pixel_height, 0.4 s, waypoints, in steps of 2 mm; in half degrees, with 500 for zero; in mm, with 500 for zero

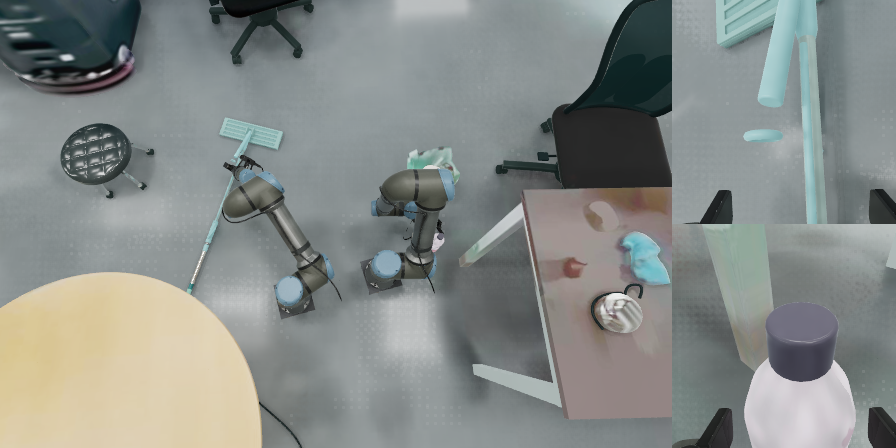R 508 1830 537, 62 50 -60, -70 0 -72, 87. L -556 1875 957, -42 73 53, 77 60 -21, 87. Camera 1960, 0 95 32, 100 0 0

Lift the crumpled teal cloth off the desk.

R432232083501501501501 L235169042
